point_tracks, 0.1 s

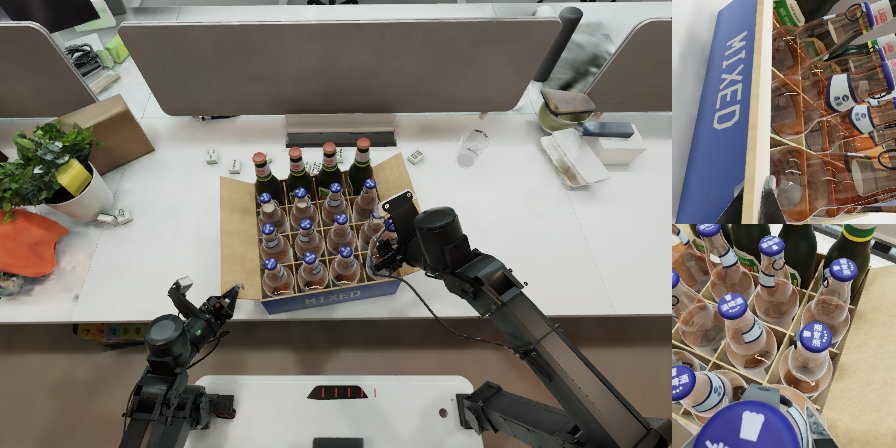R 105 24 703, -41 -23 88, 84 -48 27, 42. L -222 148 767, 40 -55 73, 56 -48 -67, 4. Camera 896, 0 -48 -87
0: (426.5, 254.0, 0.597)
1: (375.9, 243.4, 0.695)
2: (400.3, 228.5, 0.711)
10: (197.0, 334.2, 0.679)
11: (236.8, 289.4, 0.759)
12: (232.8, 293.2, 0.775)

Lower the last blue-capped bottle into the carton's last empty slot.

0: (421.3, 262.4, 0.630)
1: (381.5, 246.5, 0.733)
2: (389.0, 241.8, 0.738)
10: (196.9, 334.2, 0.679)
11: (236.4, 289.7, 0.760)
12: (233.1, 292.9, 0.773)
